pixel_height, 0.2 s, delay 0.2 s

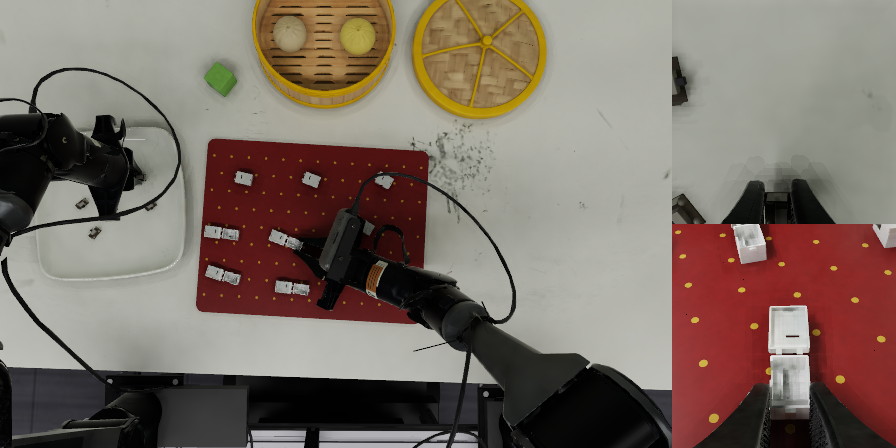R -45 680 -3, -81 51 30, 35 1 93, 15. L -312 663 106, 1 100 -1, -7 1 100, 10. Camera 696, 1 100 5, 100 -1 0

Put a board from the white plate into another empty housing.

R307248016500501499485 L157187061500512500490
